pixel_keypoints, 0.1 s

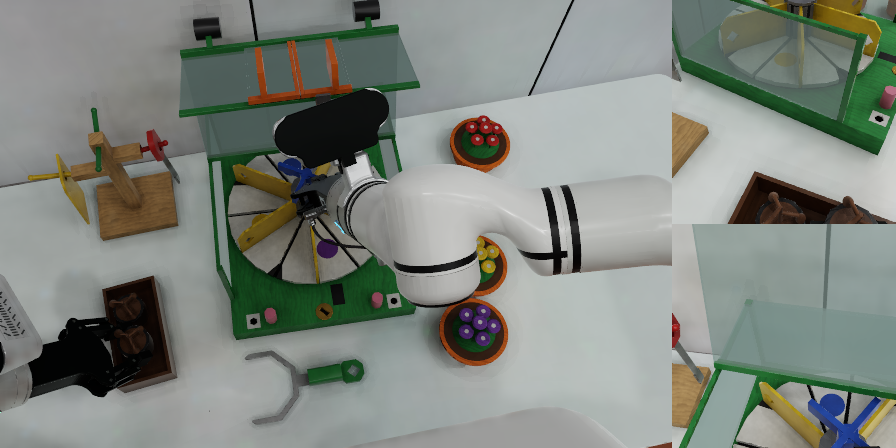R -18 -46 743, -26 -19 95, 92 -36 18, 0. L -237 139 737, 52 -6 85, 61 72 -33, 36. Camera 782, 0 -43 -90

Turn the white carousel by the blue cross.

R516462504480444504496435503 L204727515308712514288663511
